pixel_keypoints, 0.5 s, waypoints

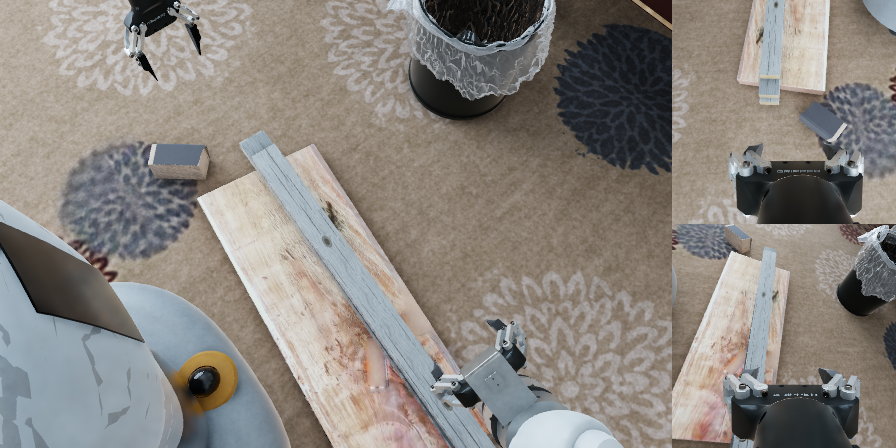R 167 158 868, -11 -19 98, 77 -63 -3, 87. L -270 -271 1117, 20 60 77, -80 56 -23, 86. Camera 1128, 0 -37 -93

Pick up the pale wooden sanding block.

R656734500595713500655641500 L312174501314289500370241501
